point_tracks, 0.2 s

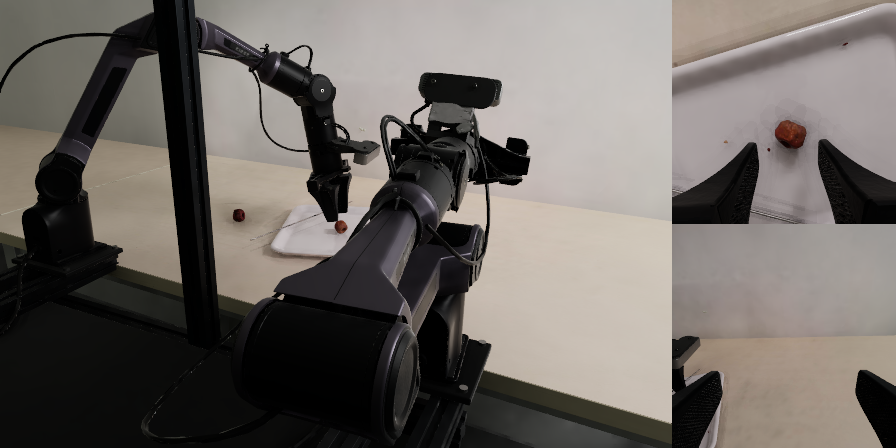R 172 -100 715, 36 -24 90, 93 19 -32, 100. L 2 -26 1027, 19 94 28, -35 33 -88, 44. Camera 380, 0 -94 -35
0: (451.1, 159.7, 0.607)
1: (422.0, 141.3, 0.734)
2: (513.6, 154.8, 0.696)
10: (324.5, 148.0, 0.994)
11: (330.8, 215.6, 0.999)
12: (342.7, 205.1, 1.055)

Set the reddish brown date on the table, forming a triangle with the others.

0: (451.1, 159.7, 0.607)
1: (422.1, 141.3, 0.734)
2: (513.6, 154.7, 0.696)
10: (325.3, 147.1, 0.991)
11: (331.5, 215.0, 0.995)
12: (343.8, 204.6, 1.052)
